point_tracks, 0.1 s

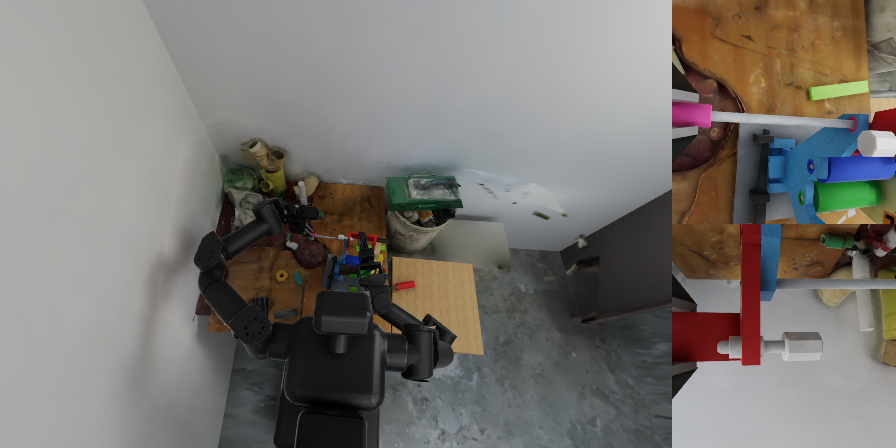R 112 59 1293, -15 -80 58, 5 -60 -80, 35. L -119 41 1332, 45 47 76, -12 87 -47, 18. Camera 1424, 2 -47 -88
0: (367.3, 261.4, 1.223)
1: (360.8, 240.9, 1.315)
2: (362.2, 234.0, 1.271)
10: (294.9, 220.3, 1.241)
11: (308.9, 236.8, 1.323)
12: (310.3, 229.4, 1.341)

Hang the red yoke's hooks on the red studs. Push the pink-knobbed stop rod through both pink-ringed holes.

0: (366.9, 262.5, 1.224)
1: (361.4, 240.4, 1.307)
2: (362.4, 235.8, 1.276)
10: (295.3, 219.8, 1.238)
11: (309.0, 235.2, 1.324)
12: (310.0, 231.1, 1.334)
